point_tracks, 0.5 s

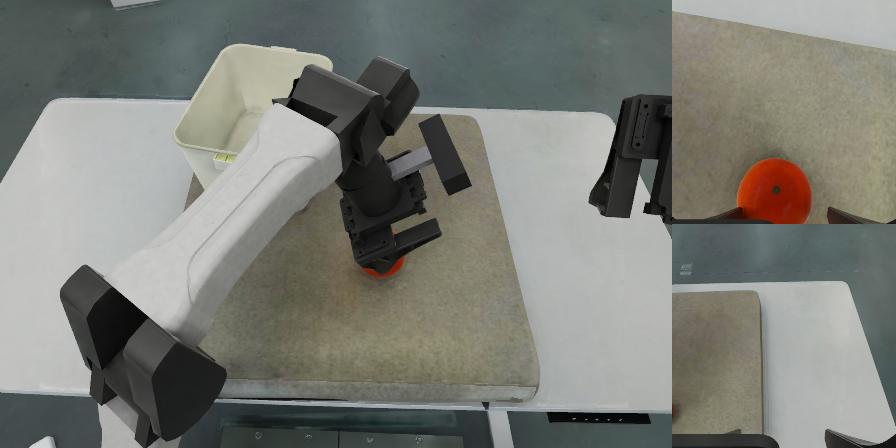R 299 -22 430, 8 -21 97, 100 7 -7, 73. L 52 28 574, 47 49 74, 14 78 -61, 74. Camera 611, 1 -56 -83
0: (734.8, 228.7, 0.313)
1: (587.7, 198.5, 0.433)
2: (684.9, 204.8, 0.427)
10: (332.6, 197.2, 0.486)
11: (382.5, 275.1, 0.546)
12: (368.5, 217.8, 0.603)

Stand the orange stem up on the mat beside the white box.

0: (734.7, 228.5, 0.313)
1: (587.7, 198.7, 0.433)
2: (684.9, 204.8, 0.427)
10: (333.7, 215.2, 0.520)
11: (383.9, 282.0, 0.584)
12: (370.8, 225.4, 0.636)
